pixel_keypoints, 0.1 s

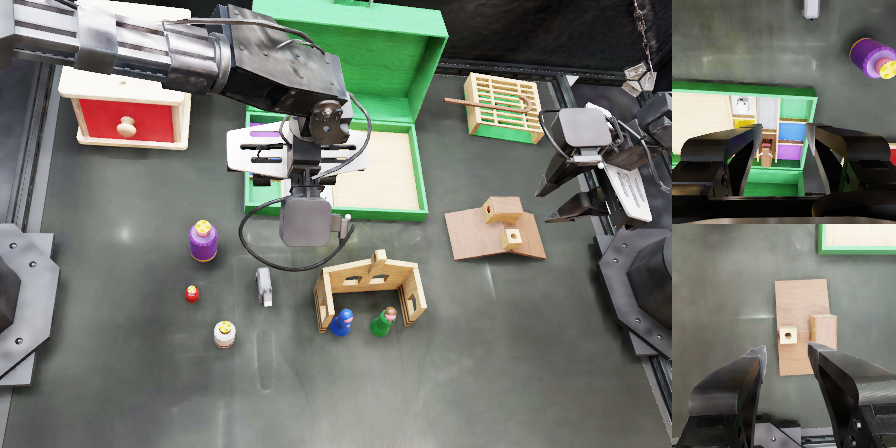R 266 -24 712, -51 45 73, -10 -88 46, 32. L -59 -54 697, -20 32 93, -98 2 -22, 38. Camera 700, 19 -47 -86

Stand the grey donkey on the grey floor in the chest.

R796394500716496501706447498 L459414468423476473467475473
